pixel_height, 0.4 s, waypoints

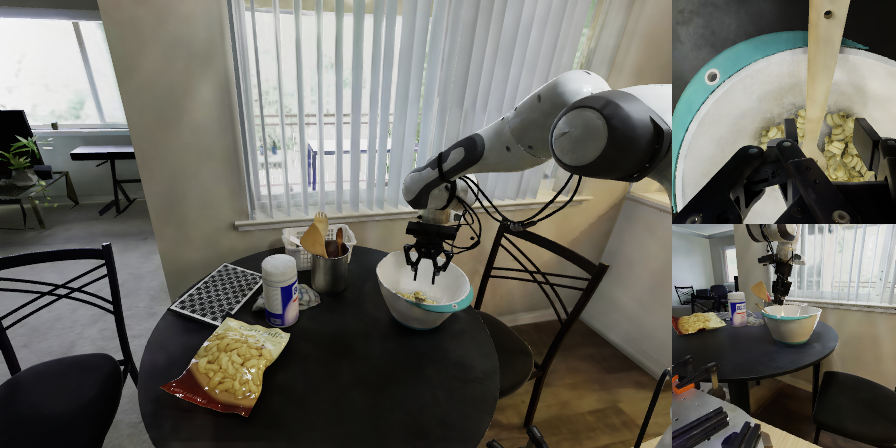R 266 537 792, -5 98 -21, -94 2 33, 45. Camera 736, 1 42 91, 100 -2 0

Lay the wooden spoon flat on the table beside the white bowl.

R420300132491501505499
